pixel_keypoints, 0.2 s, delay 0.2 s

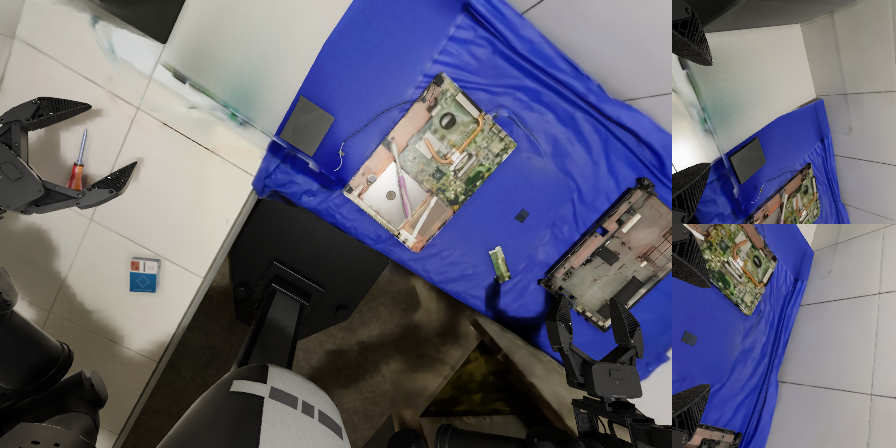R 447 121 534, 7 -96 29, 99 9 6, 92. L -325 -137 449, 68 -59 44, 55 81 22, 92. Camera 709, 0 25 -97

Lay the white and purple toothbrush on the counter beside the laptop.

R721594475670493478732488477
